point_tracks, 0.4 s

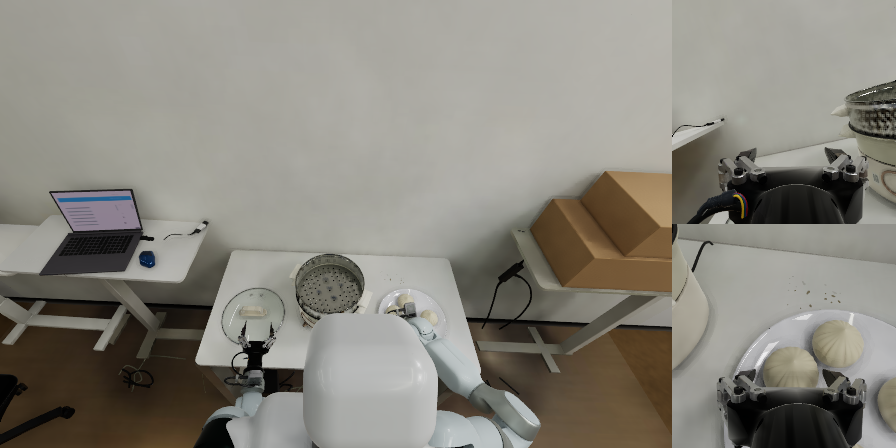R 266 409 1354, -12 6 99, 99 -8 12, 91. L -298 380 1139, -9 -69 72, 96 14 25, 91. Camera 1292, 3 -69 -73
0: (403.1, 320.2, 1.235)
1: (382.4, 314.7, 1.347)
2: (405.7, 312.0, 1.360)
10: (255.4, 353.9, 1.053)
11: (273.2, 323.3, 1.153)
12: (243.8, 321.8, 1.125)

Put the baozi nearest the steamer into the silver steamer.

0: (403.2, 319.2, 1.242)
1: (386.2, 313.5, 1.356)
2: (402.6, 311.5, 1.365)
